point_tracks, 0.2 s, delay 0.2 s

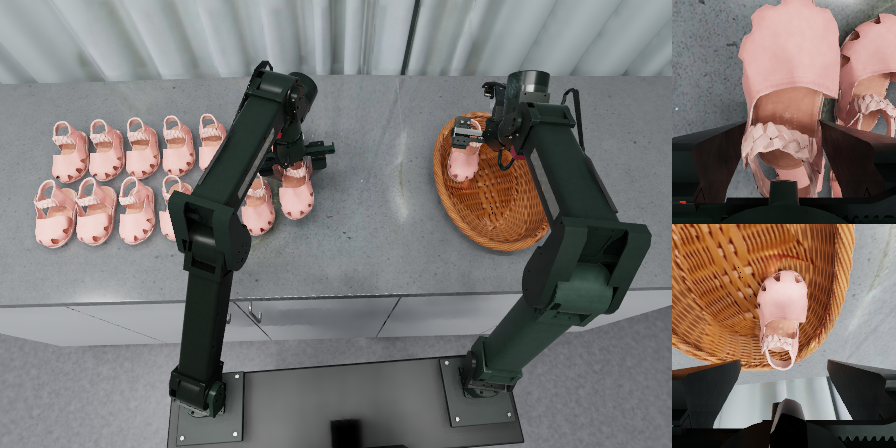R 305 -173 821, 1 -12 99, -99 -12 -1, 83. L -86 -102 836, 2 42 91, -99 13 -3, 59. Camera 823, 0 -41 -91
0: (506.8, 134.6, 0.702)
1: (506.9, 143.8, 0.821)
2: (457.9, 137.6, 0.820)
10: (288.0, 141.6, 0.728)
11: (277.1, 178.5, 0.835)
12: (314.0, 173.8, 0.838)

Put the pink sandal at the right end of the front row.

0: (513.8, 126.1, 0.723)
1: (506.9, 141.6, 0.847)
2: (460.9, 132.5, 0.838)
10: (290.4, 150.0, 0.754)
11: (279.7, 184.9, 0.860)
12: (312.6, 181.3, 0.864)
